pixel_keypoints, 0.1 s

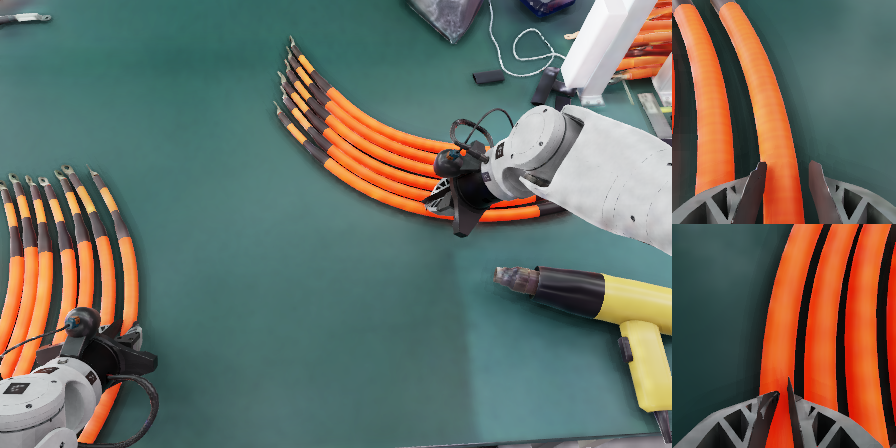R 146 -32 918, -46 22 86, 25 -90 37, 11. L -296 144 823, 5 -25 97, 100 6 -4, 26. Camera 804, 0 -50 -86

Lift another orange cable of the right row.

R643444501591485503594468499 L253713500309653500274650500
